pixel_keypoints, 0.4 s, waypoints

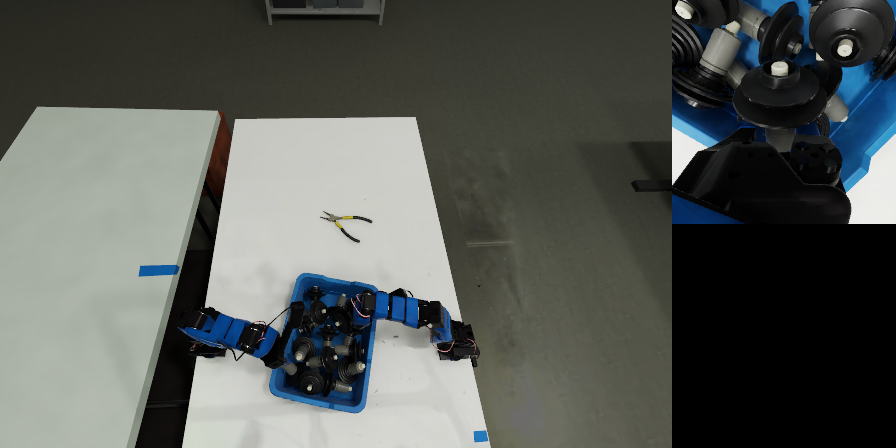R 42 244 866, -15 49 86, -45 -81 38, 25. L -120 304 773, 33 55 77, 35 68 -64, 40. Camera 954, 2 -50 -86

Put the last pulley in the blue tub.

R527620498522655495511623502 L399667512434712495427675507
